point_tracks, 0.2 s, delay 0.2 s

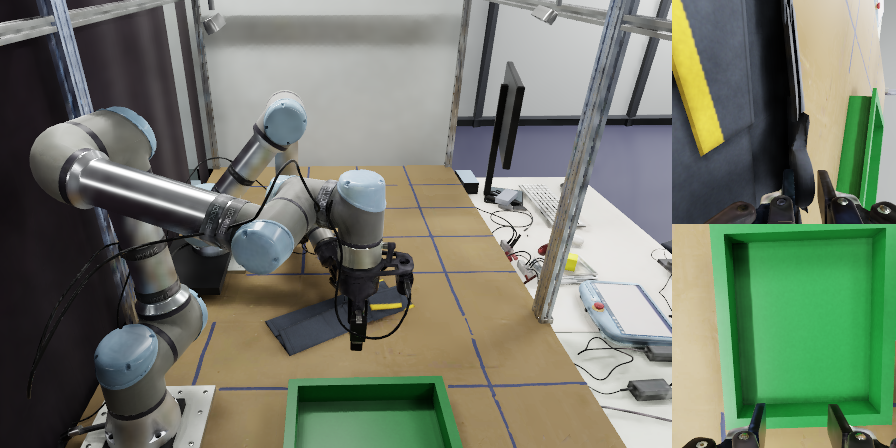R 39 211 894, 0 88 48, -1 48 -88, 46. L 38 202 1392, 41 78 -46, 22 -58 -79, 18. Camera 903, 0 -88 -48
0: (358.1, 284.4, 0.837)
1: (356.0, 324.8, 0.923)
2: (357.0, 348.9, 0.865)
10: (332.0, 259.4, 1.447)
11: (350.4, 289.9, 1.377)
12: (347.3, 295.9, 1.407)

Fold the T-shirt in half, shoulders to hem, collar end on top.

0: (358.1, 284.2, 0.837)
1: (356.0, 324.8, 0.923)
2: (357.1, 348.7, 0.866)
10: (329.8, 248.7, 1.453)
11: (348.7, 276.6, 1.371)
12: (343.7, 287.2, 1.424)
